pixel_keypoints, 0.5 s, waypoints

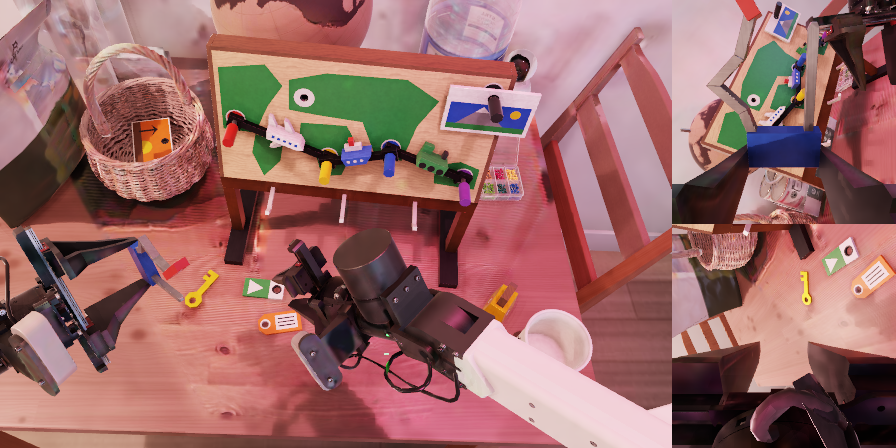R -58 82 702, -69 -3 72, 43 78 45, 41. L -211 41 595, 75 -48 46, 23 84 49, 48. Camera 849, 3 -52 -85

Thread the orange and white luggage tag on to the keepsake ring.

R498605545443572579466644548 L187653500305573483296543518
